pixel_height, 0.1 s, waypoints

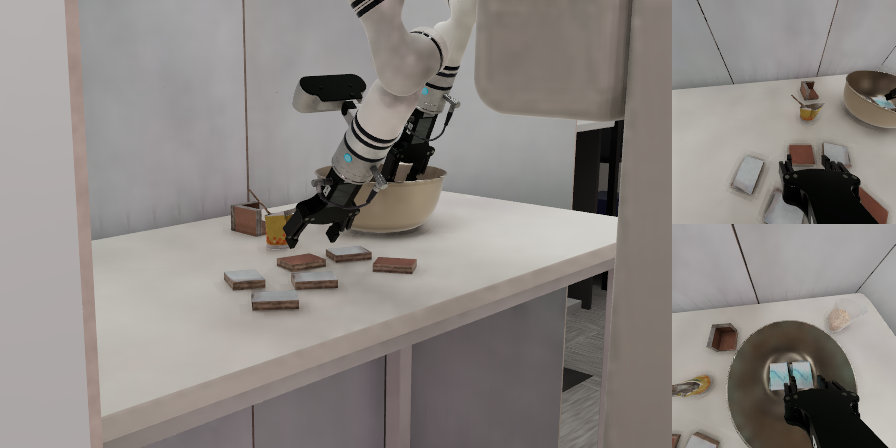R 109 244 1524, -26 91 31, 77 0 64, 46. L -30 274 1232, -37 75 55, 83 0 56, 61. Camera 326, 0 21 98, 100 0 0

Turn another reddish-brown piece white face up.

R401178082500499500499 L308238044501499500501
